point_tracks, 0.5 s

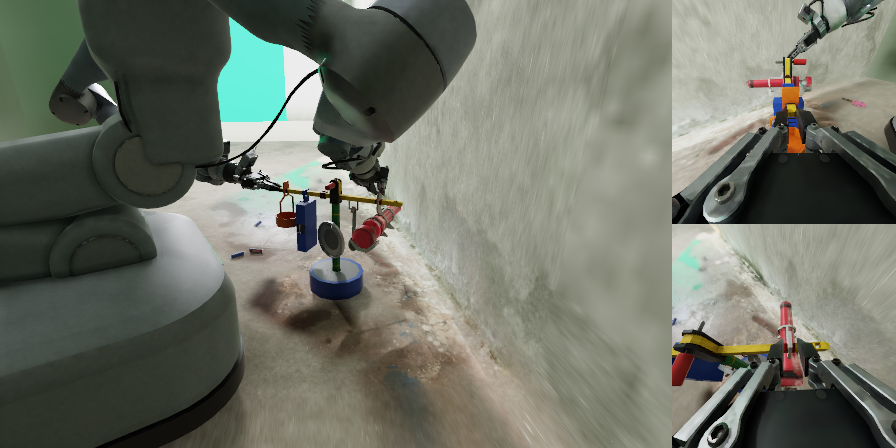R 111 -80 905, 35 35 87, 90 14 -42, 20. L -163 -103 1044, 88 32 -34, -44 32 -84, 12. Camera 558, 0 -93 -36
0: (366.5, 169.5, 0.801)
1: (372.0, 191.8, 0.913)
2: (387.1, 193.3, 0.896)
10: (247.7, 177.7, 1.085)
11: (277.2, 190.3, 1.031)
12: (283.4, 187.7, 1.058)

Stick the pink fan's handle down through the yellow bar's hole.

0: (363.6, 161.3, 0.764)
1: (366.3, 185.9, 0.879)
2: (386.6, 187.2, 0.859)
10: (247.7, 177.7, 1.085)
11: (278.4, 189.8, 1.036)
12: (282.3, 188.1, 1.052)
